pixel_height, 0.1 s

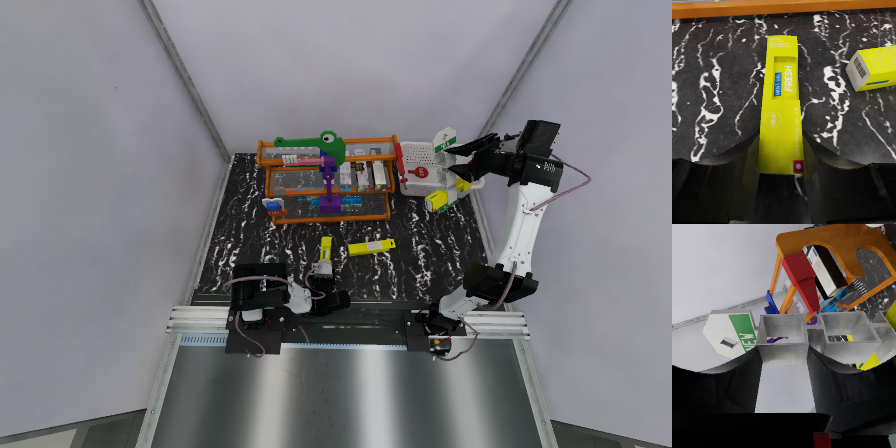R 311 550 516, -46 48 75, 27 88 -39, 47. L -53 957 343, 5 27 96, 100 0 -5, 37. Camera 975, -1 87 49, 100 1 0

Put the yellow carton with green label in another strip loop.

R451158425500500500454 L322265059500501505490
